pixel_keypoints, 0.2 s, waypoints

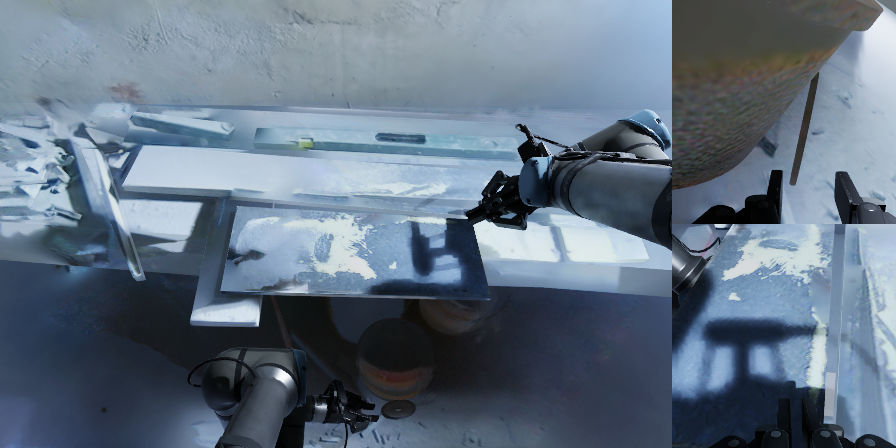R 277 -15 805, -74 42 52, -9 -84 54, 11. L 118 601 1279, 92 21 33, 21 46 -86, 39. Camera 1477, -3 -53 -85

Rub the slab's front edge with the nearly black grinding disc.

R697447500639500498635477502 L504777502540791502537768493
